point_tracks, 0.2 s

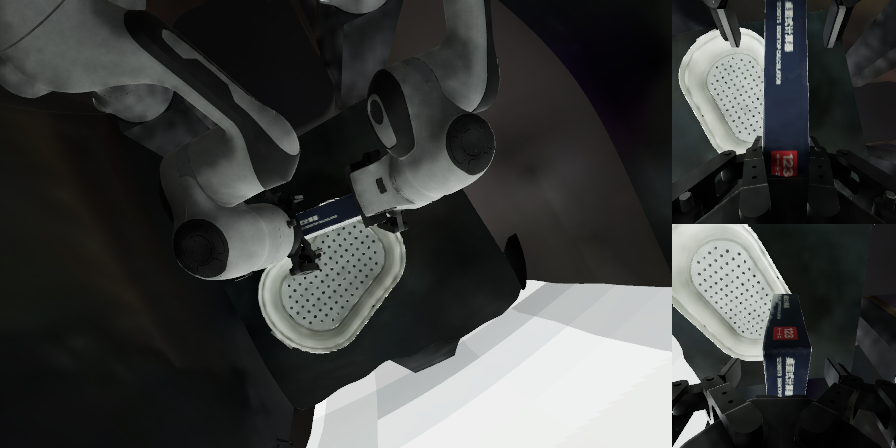R -48 3 1021, 32 -8 94, -35 -93 5, 85. L 52 -37 1032, -32 17 93, -35 -93 5, 32. Camera 1252, 0 -5 -100
0: (276.0, 232.4, 0.907)
1: (317.7, 256.0, 1.018)
2: (295.1, 196.0, 1.023)
10: (397.4, 184.5, 0.920)
11: (361.7, 186.8, 1.033)
12: (372.9, 215.9, 1.031)

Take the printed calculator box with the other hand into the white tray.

0: (279.0, 230.0, 0.924)
1: (317.3, 247.6, 1.035)
2: (300.1, 201.6, 1.039)
10: (397.6, 184.2, 0.920)
11: (365.5, 195.2, 1.033)
12: (369.9, 206.6, 1.032)
